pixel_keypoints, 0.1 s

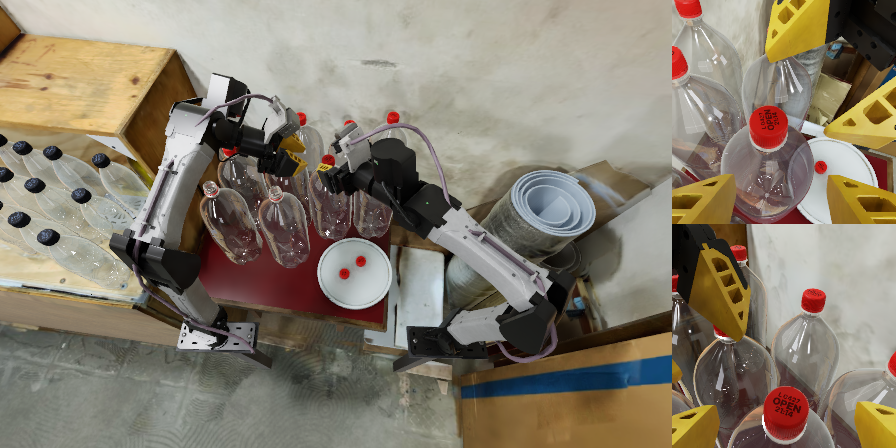R 0 -143 692, -62 -50 60, 74 -63 25, 66. L -77 -149 696, 86 17 48, 15 82 -55, 45. Camera 913, 1 -49 -87

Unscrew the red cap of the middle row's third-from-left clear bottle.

R538436500486418501513386499 L424357533475406510478370509
